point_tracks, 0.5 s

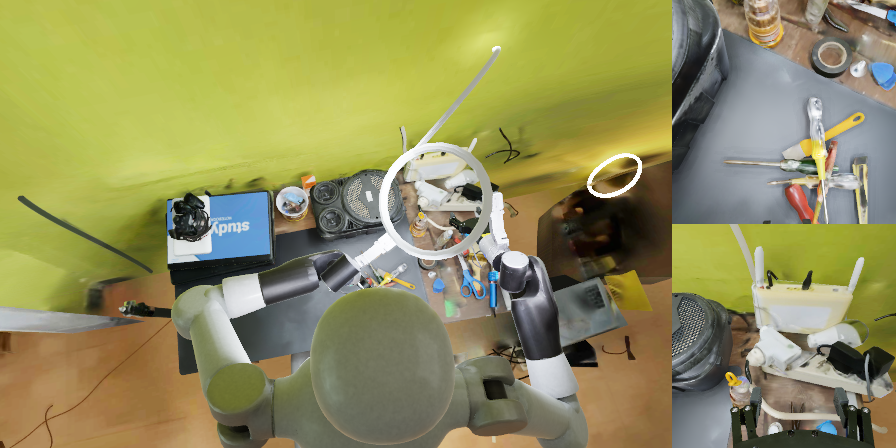R 366 -26 1226, -18 -55 81, 98 -20 8, 69. L 74 158 1298, 26 15 95, 62 73 -29, 30. Camera 1360, -2 -34 -94
0: (486.2, 239.4, 1.128)
1: (451.3, 217.8, 1.222)
2: (481.7, 211.3, 1.229)
10: (351.8, 275.9, 1.184)
11: (366.5, 283.9, 1.291)
12: (355.8, 271.0, 1.305)

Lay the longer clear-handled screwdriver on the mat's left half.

0: (486.1, 239.4, 1.128)
1: (451.2, 217.8, 1.223)
2: (481.7, 211.4, 1.229)
10: (371.7, 271.8, 1.196)
11: (383.6, 280.3, 1.304)
12: (372.8, 267.6, 1.318)
